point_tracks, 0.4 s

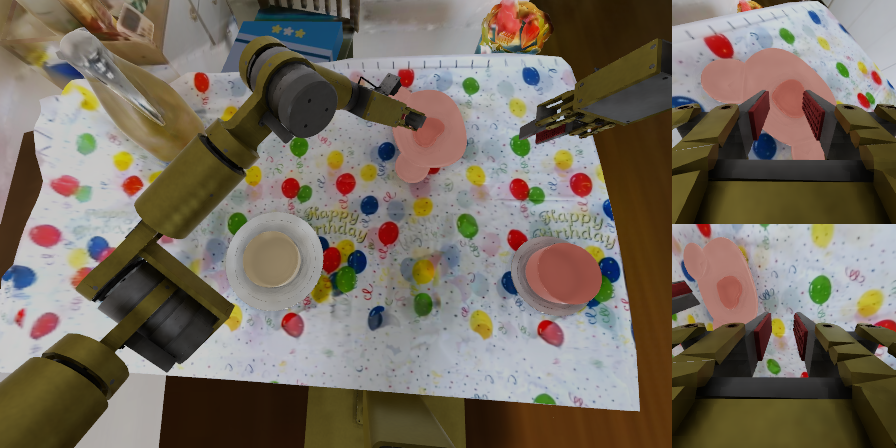R 351 -160 528, -20 7 98, 97 18 18, 25. L 148 -215 602, 65 -11 75, 67 54 -51, 38. Camera 621, -7 -24 -97
0: (610.6, 100.5, 0.410)
1: (525.2, 130.0, 0.524)
2: (546.8, 136.1, 0.532)
10: (377.1, 105.7, 0.512)
11: (421.9, 122.0, 0.588)
12: (398.9, 111.8, 0.617)

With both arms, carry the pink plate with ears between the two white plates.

0: (529.8, 99.2, 0.467)
1: (470.6, 128.3, 0.582)
2: (492.7, 132.5, 0.588)
10: (356.2, 100.5, 0.515)
11: (399.4, 116.4, 0.596)
12: (378.9, 120.6, 0.624)
